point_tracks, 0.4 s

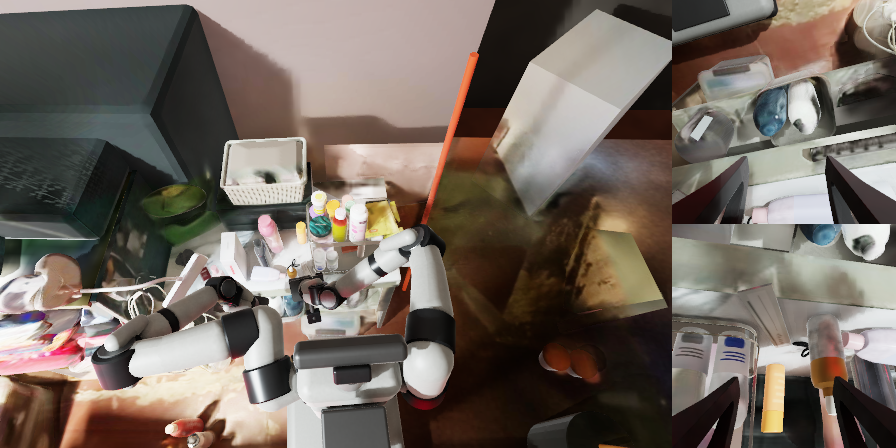R -96 191 1207, -13 -4 99, -97 20 -11, 60. L -251 279 1160, 2 44 90, -99 -13 8, 47. Camera 1225, -1 -51 -86
0: (308.5, 290.5, 1.088)
1: (318.6, 279.8, 1.211)
2: (294.5, 285.2, 1.202)
10: (247.0, 303.4, 1.052)
11: (245.6, 311.4, 1.163)
12: (266.4, 314.6, 1.157)

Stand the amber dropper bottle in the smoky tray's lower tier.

0: (306.7, 290.6, 1.091)
1: (315.7, 278.8, 1.215)
2: (291.9, 285.3, 1.204)
10: (247.2, 303.3, 1.052)
11: (245.7, 311.3, 1.163)
12: (266.7, 314.6, 1.157)
